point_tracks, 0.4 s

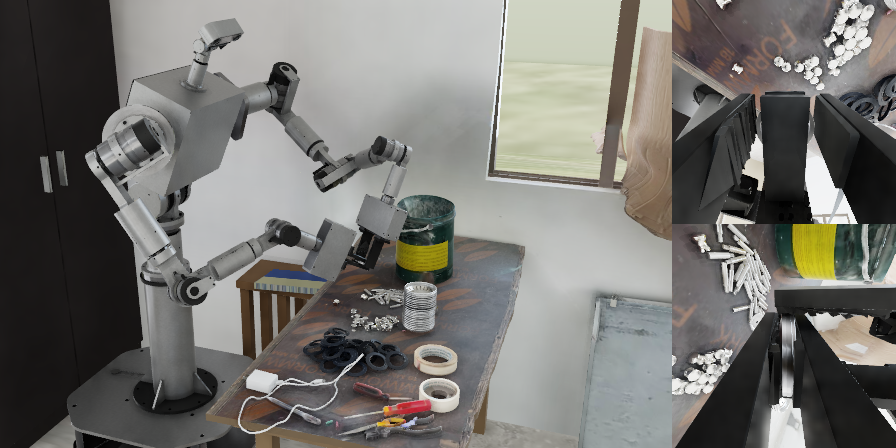R 75 105 1989, 75 32 58, 42 -91 -5, 5. L 77 95 1986, -34 93 12, 50 29 -81, 40. Camera 928, 0 -94 -34
0: (330.0, 250.2, 1.919)
1: (362.3, 268.0, 1.989)
2: (366.3, 259.3, 1.988)
10: (381.1, 217.7, 1.972)
11: (371.4, 263.7, 1.962)
12: (359.2, 256.2, 2.011)

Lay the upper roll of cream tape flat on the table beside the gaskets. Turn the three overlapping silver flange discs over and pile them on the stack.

0: (329.6, 250.6, 1.920)
1: (362.1, 267.4, 1.990)
2: (365.3, 260.6, 1.989)
10: (381.0, 217.7, 1.972)
11: (373.3, 265.0, 1.954)
12: (357.1, 255.0, 2.019)
